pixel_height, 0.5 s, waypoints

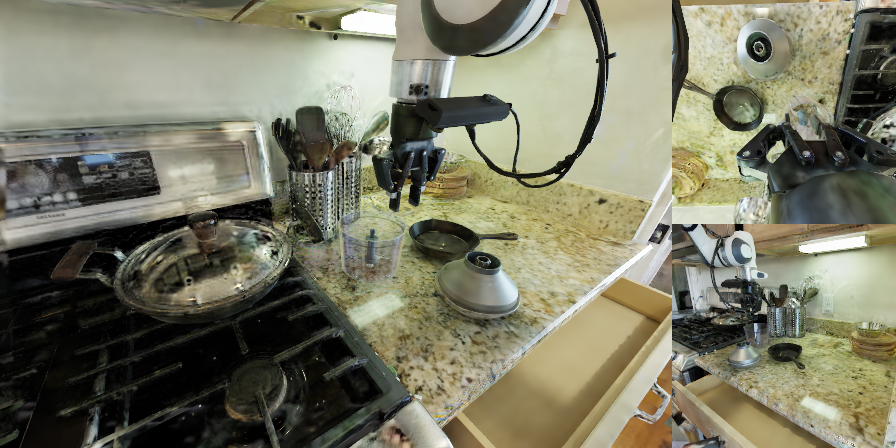R 121 190 453, -1 100 2, -88 1 -47, 42. Camera 355, 0 46 89, 100 1 0

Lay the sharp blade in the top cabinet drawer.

R374199159497500498495
